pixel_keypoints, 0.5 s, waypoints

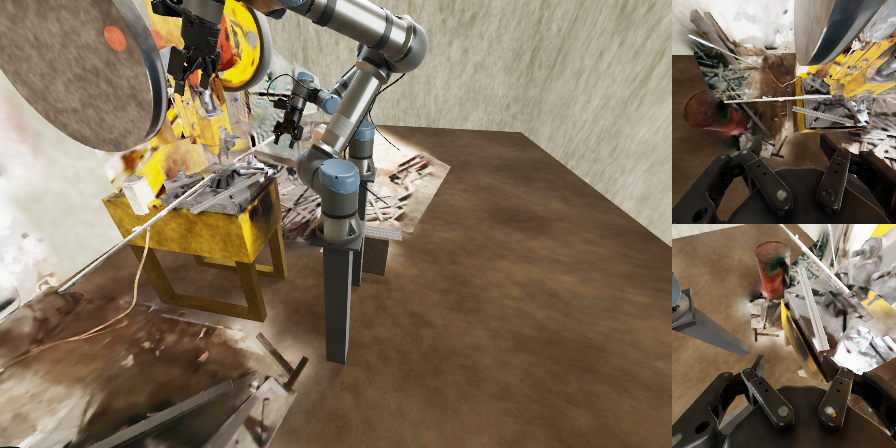R -235 -340 1163, -34 94 8, -81 -34 47, 87. L -367 -336 672, -47 66 59, 23 -55 80, 88. Camera 527, 0 -82 -57

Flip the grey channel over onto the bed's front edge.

R456349502458392501440384499
